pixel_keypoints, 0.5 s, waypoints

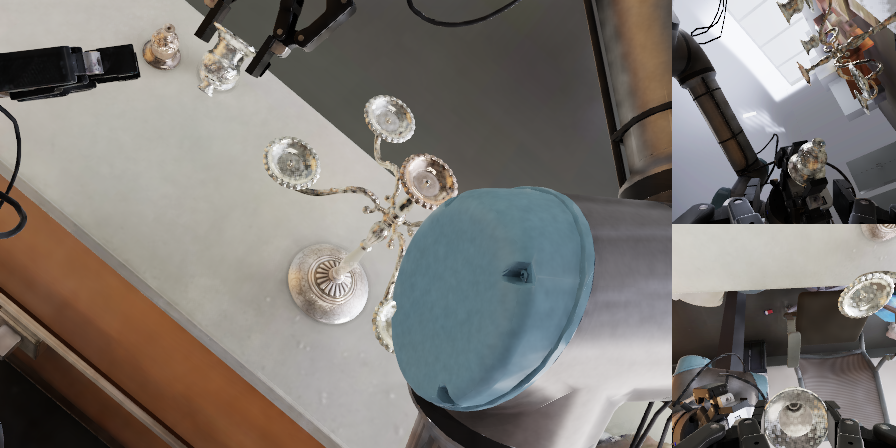R -91 -154 682, -57 81 14, 81 59 -8, 50. L -172 -134 647, 97 -18 18, -21 -12 97, 63. Camera 847, 36 -42 -83

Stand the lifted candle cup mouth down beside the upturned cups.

R433099491337212460365240463 L146292500297266497292255504
